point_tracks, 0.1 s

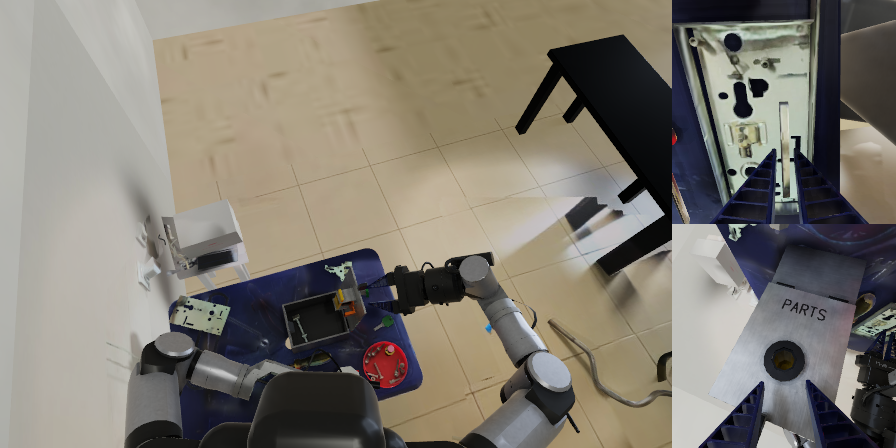R 92 188 1095, -83 19 52, 17 98 -9, 40. L -111 503 1150, 2 46 89, 18 87 -45, 18. Camera 1272, 1 -46 -89
0: (413.1, 290.6, 1.033)
1: (368.7, 284.1, 1.098)
2: (372.8, 306.8, 1.093)
10: (290.8, 402.7, 1.043)
11: (297.0, 413.4, 1.141)
12: (295.1, 398.6, 1.158)

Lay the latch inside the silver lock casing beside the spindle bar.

0: (413.0, 290.7, 1.033)
1: (368.6, 284.1, 1.098)
2: (372.7, 306.9, 1.092)
10: (290.3, 402.1, 1.028)
11: (296.6, 413.1, 1.126)
12: (294.6, 397.9, 1.144)
